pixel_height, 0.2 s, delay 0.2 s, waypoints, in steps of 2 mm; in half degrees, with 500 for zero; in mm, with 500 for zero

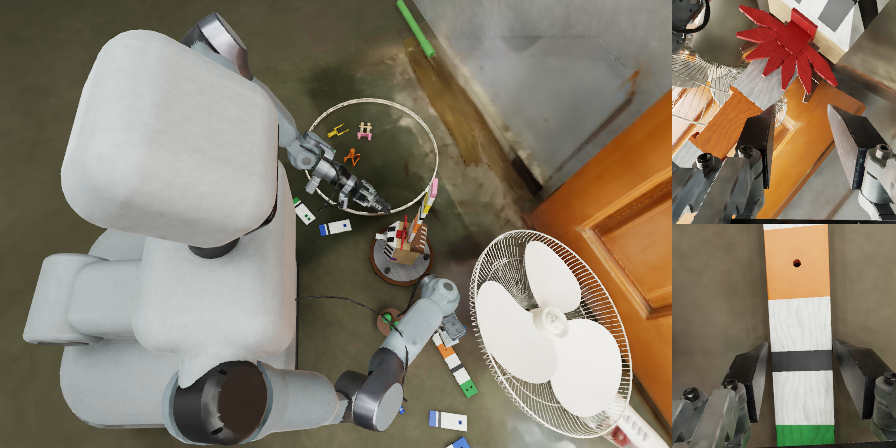R 327 1275 140, 18 96 -20, -89 7 -46, 45. L 153 1031 469, 83 34 -45, 14 64 75, 34. Camera 1290, 0 93 38, 100 0 0

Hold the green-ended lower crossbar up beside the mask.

R437333007500500499455 L388209130500500500501
